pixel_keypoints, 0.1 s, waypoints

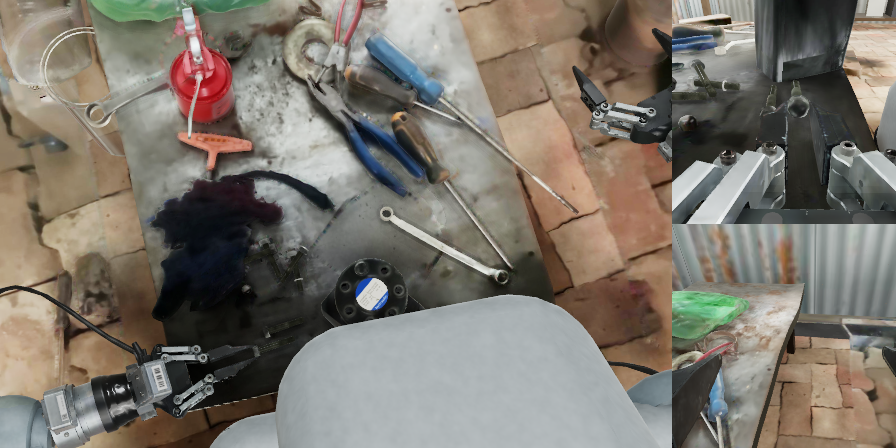R 306 -193 922, -43 -77 47, 90 -43 11, 101. L -107 161 1039, 93 -30 20, 34 91 -24, 14. Camera 1072, 0 -25 -97

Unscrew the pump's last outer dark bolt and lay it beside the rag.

L323743508418706509414683506
